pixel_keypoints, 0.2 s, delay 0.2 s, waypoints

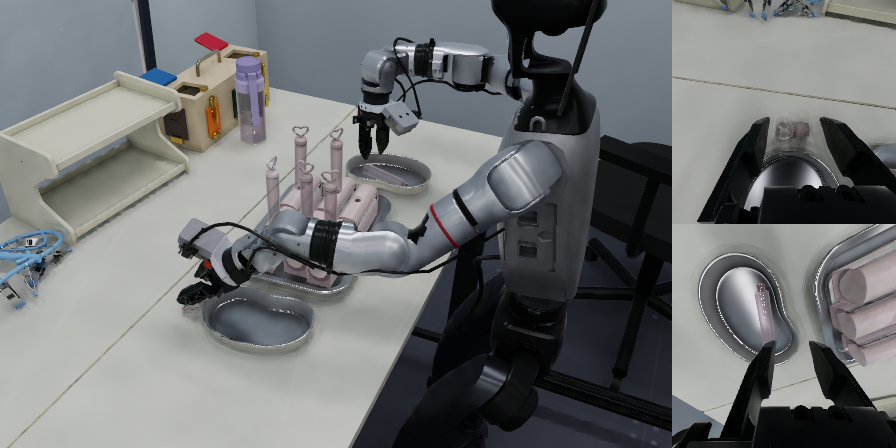R 73 -140 1314, -2 87 49, -71 33 -62, 38. L -225 96 1049, -74 37 56, 29 -58 76, 57. Camera 735, 0 -81 -58

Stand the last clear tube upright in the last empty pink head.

R542316529550389536530407535 L407553499367567501343618497
